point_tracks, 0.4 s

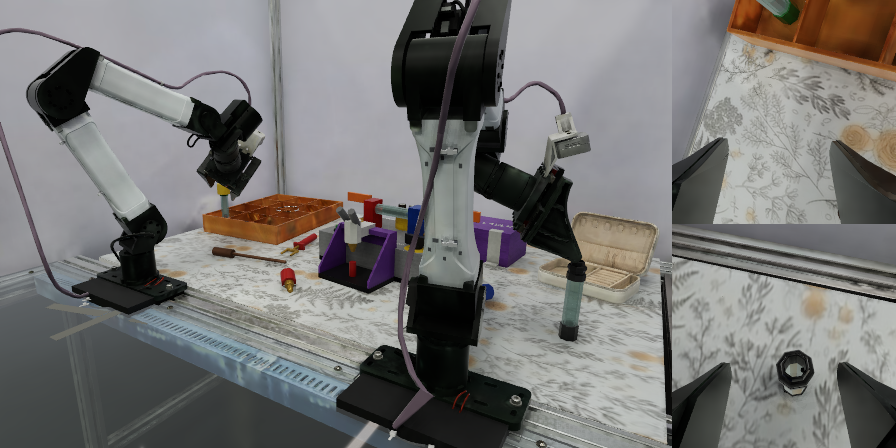R 346 27 670, 87 45 -18, -33 28 -90, 64. L -272 -89 1107, -12 27 96, 87 50 -3, 61. Camera 350, -1 -97 -26
0: (494.9, 206.0, 0.691)
1: (567.4, 233.8, 0.708)
2: (575.2, 252.0, 0.632)
10: (217.9, 168.6, 0.993)
11: (238.6, 195.9, 1.106)
12: (209.9, 179.4, 1.109)

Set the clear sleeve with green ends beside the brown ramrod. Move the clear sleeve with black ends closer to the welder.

0: (498.8, 202.0, 0.687)
1: (576.0, 226.0, 0.696)
2: (583.7, 241.3, 0.621)
10: (229.8, 173.4, 1.044)
11: (242.3, 185.2, 1.170)
12: (209.0, 178.3, 1.146)
